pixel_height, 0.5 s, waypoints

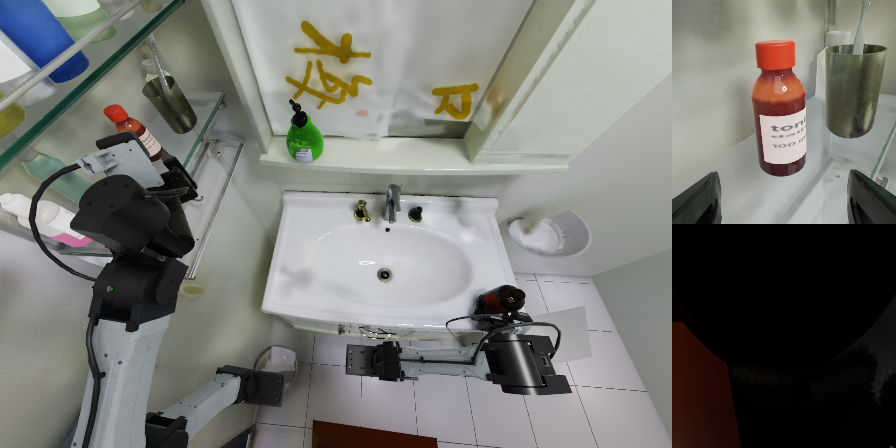R 476 784 160, 19 6 98, 98 10 -19, 75. L -342 288 298, -54 -1 84, 84 4 54, 64. Camera 828, -3 86 50, 100 4 0

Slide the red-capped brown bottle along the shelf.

R502301083500499490478 L147163541502501498501
